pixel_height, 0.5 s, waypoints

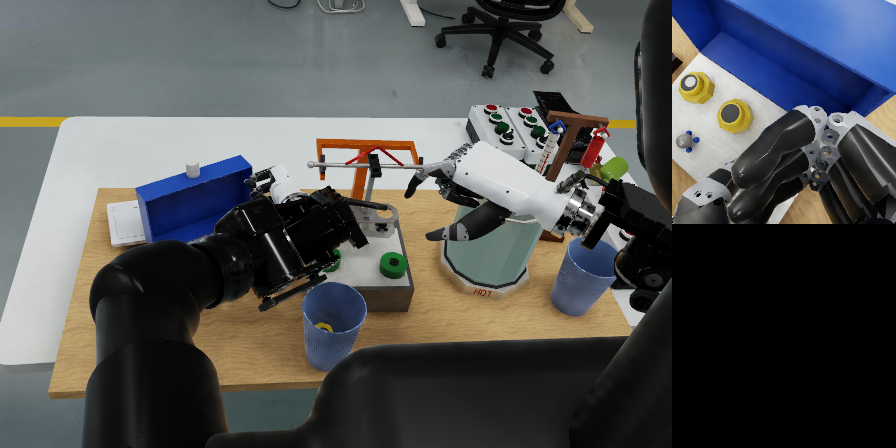R 152 490 525, -82 55 -19, -54 -59 60, 46, tips -47 120 181, -50 186 196, -54 128 145, -73 134 134, -93 140 125. L -62 680 674, -54 84 10, 34 10 93, 29, tips 34 107 190, 37 172 201, 41 122 149, 63 127 142, 84 130 134. Camera 742, 7 70 71, 99 -10 0

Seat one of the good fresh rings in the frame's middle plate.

R421214252500500500497t500500500i500500500 L248230054499500501471t500504500i500495499m500500500
